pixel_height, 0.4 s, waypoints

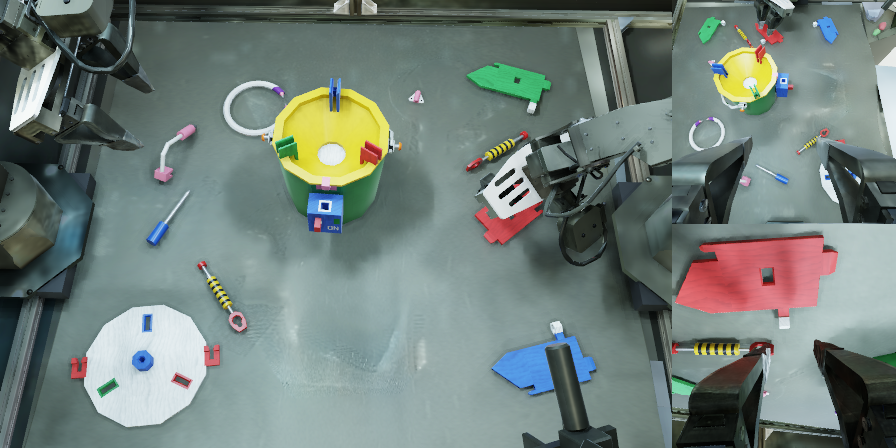R 212 779 438, -22 94 27, -78 -1 -62, 33. L -204 528 384, 64 77 -2, -3 0 -100, 62. Camera 836, -1 90 44, 100 1 0

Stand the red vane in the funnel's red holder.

R493190044501499498499 L138113308500500500501
